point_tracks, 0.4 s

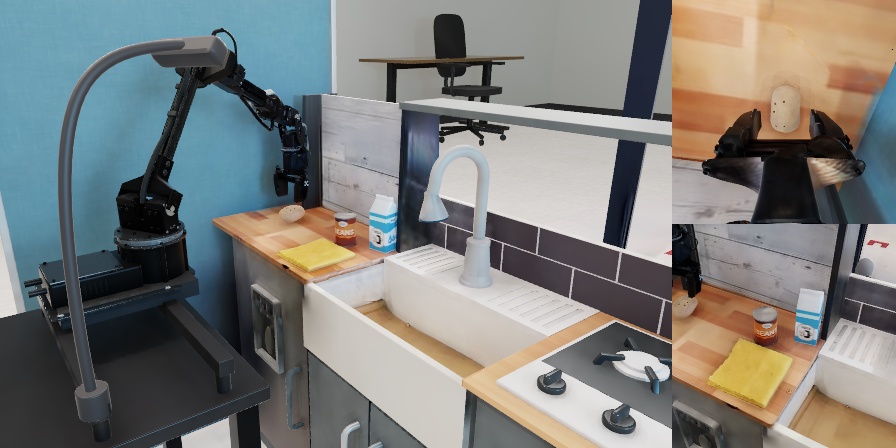R -97 -69 1174, 0 95 31, -69 -22 68, 53. Camera 373, -1 -95 -32
0: (289.4, 136.2, 1.136)
1: (301.8, 195.2, 1.149)
2: (280.1, 188.9, 1.199)

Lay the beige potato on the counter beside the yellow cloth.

0: (289.6, 152.5, 1.145)
1: (301.9, 210.9, 1.158)
2: (280.4, 204.0, 1.208)
